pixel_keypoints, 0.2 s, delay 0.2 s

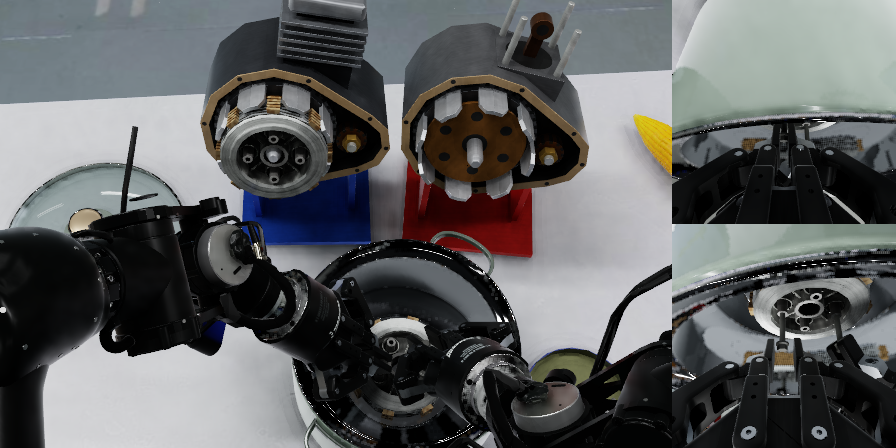R 95 127 838, -29 -13 95, -89 41 -22, 20. L 46 147 830, 61 44 66, 14 -88 46, 10. Camera 902, 0 -46 -89

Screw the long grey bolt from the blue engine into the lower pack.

R659710503606658500577698494 L472645500543691497541719503
